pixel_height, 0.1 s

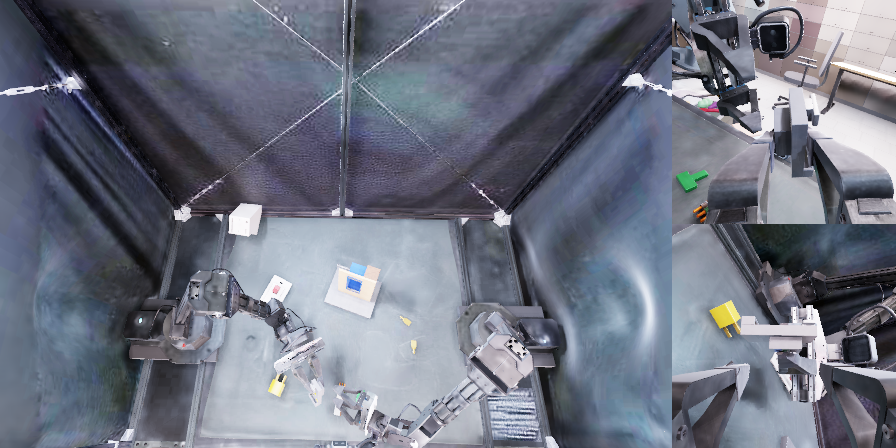R 8 1109 34, -90 17 41, 2 -91 42, 56. L -47 1115 56, 52 -10 -85, -84 -26 -48, 22. Camera 1251, 0 90 44, 100 -1 0

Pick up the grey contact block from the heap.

R334394139500500500501 L317386137500500500478
